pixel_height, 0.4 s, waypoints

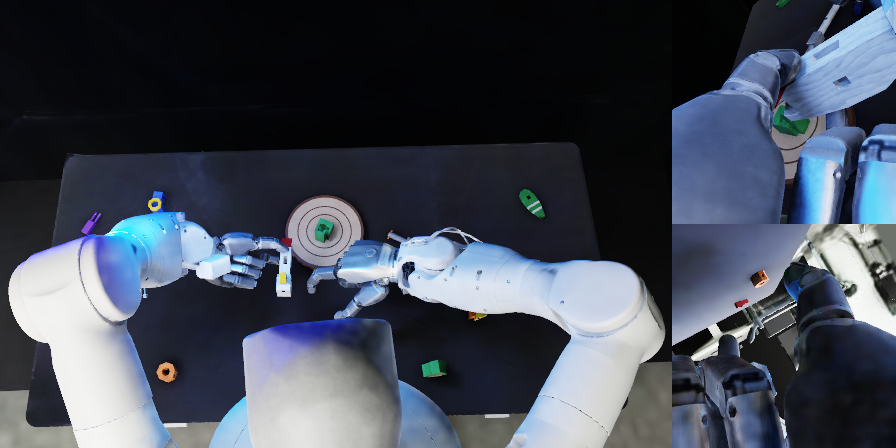R -22 1110 274, -55 74 -39, 69 14 -71, 57, tips -53 -61 203, -52 -130 203, -26 -75 100, -5 -78 94, 13 -85 83. L -107 1083 356, 100 6 -1, -7 97 -24, 33, tips -44 76 196, -46 121 198, -25 77 99, -4 79 94, 15 84 84. Camera 1231, -1 93 36, 100 1 0

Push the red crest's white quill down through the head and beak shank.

R333313120523475495502t500499500i500500500 L285257140498496501467t500500500i500500500
